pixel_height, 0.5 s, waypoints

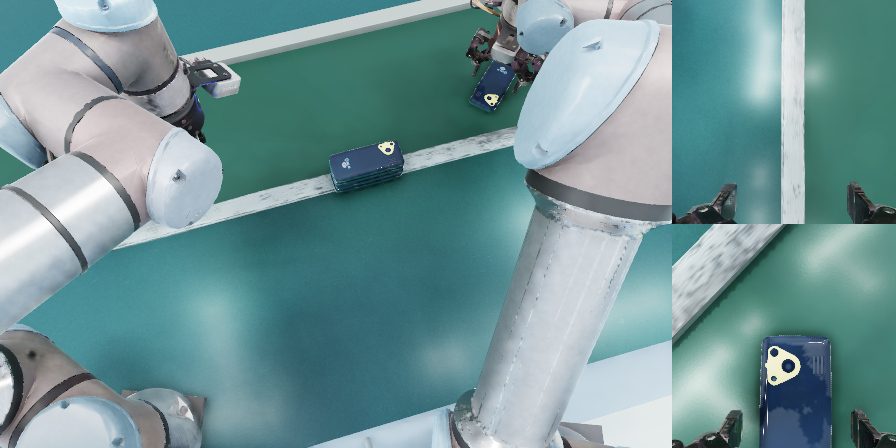R 315 758 639, 1 100 0, -85 1 52, 85. L -224 584 340, 0 100 0, -26 0 97, 87. Camera 765, -3 92 38, 100 3 0

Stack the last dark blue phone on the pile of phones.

R495082005500500500461 L204167180500500500499
